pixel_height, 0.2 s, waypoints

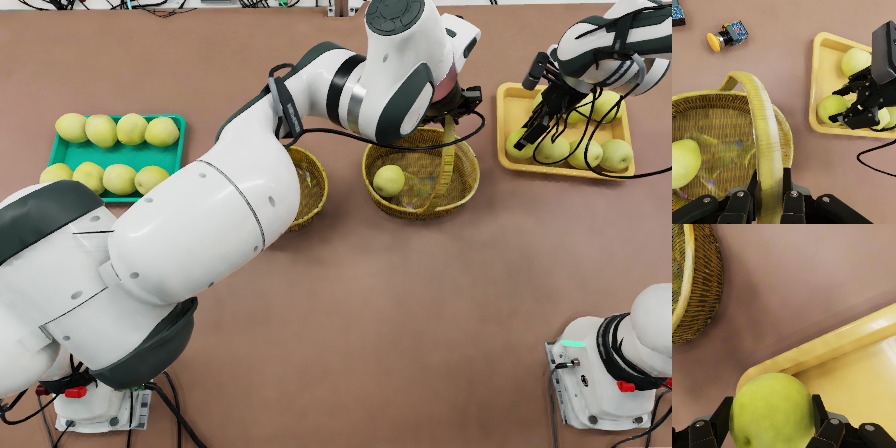R 442 868 543, -30 93 -21, 47 34 82, 70. L 210 665 460, 42 89 19, 91 -42 -3, 21. Camera 938, -1 94 35, 100 1 0

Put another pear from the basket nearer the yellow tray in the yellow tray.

R525139075499501497460 L450120272500500500479
